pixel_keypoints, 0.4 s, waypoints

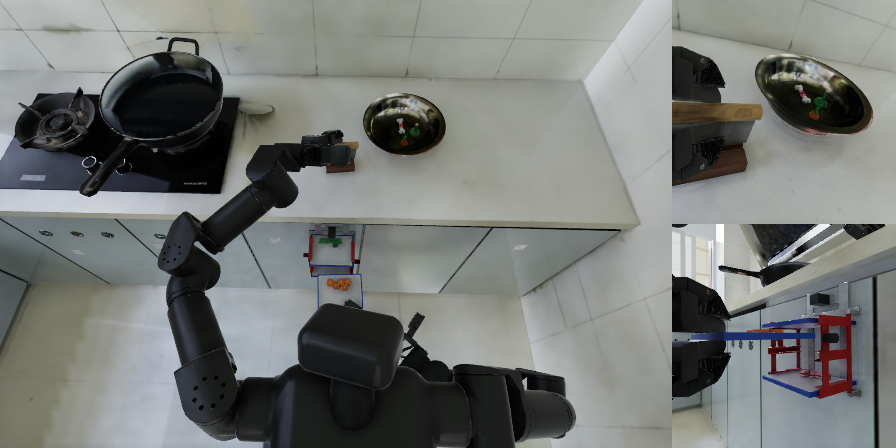R 38 252 1133, -73 -61 31, -1 46 89, 7. L 11 -232 1095, 49 -27 83, 3 95 30, 20. Camera 961, 0 -47 -88

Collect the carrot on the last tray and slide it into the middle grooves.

R532656533504615535503618527 L483390501505391498504377502
